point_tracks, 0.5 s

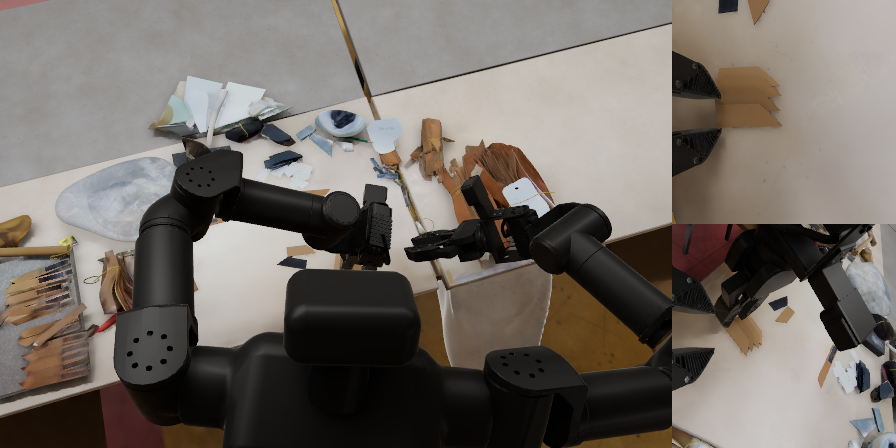R 168 48 1233, -76 15 63, 49 -50 71, 33. L 46 104 1309, -12 39 91, 99 15 7, 29. Camera 1295, 2 -34 -94
0: (466.3, 238.9, 1.158)
1: (410.2, 253.1, 1.215)
2: (420.0, 239.9, 1.252)
10: (365.2, 251.7, 1.200)
11: (367.0, 271.8, 1.311)
12: (345.5, 268.6, 1.308)

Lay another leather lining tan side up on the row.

0: (466.3, 238.9, 1.158)
1: (410.0, 253.2, 1.214)
2: (420.0, 239.7, 1.252)
10: (339.1, 237.3, 1.181)
11: (345.0, 264.3, 1.287)
12: (324.2, 249.8, 1.296)
